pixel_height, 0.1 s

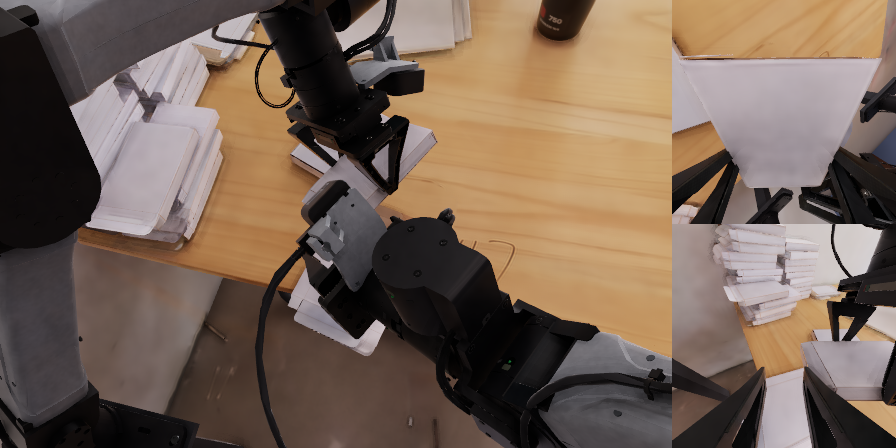R -57 435 207, -64 40 65, 68 -9 73, 40. L -15 443 299, 29 90 -33, 62 -44 -65, 87. Camera 558, -9 88 46, 100 10 0

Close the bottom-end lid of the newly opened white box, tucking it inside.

R331242116501503499499 L360171114500501502497
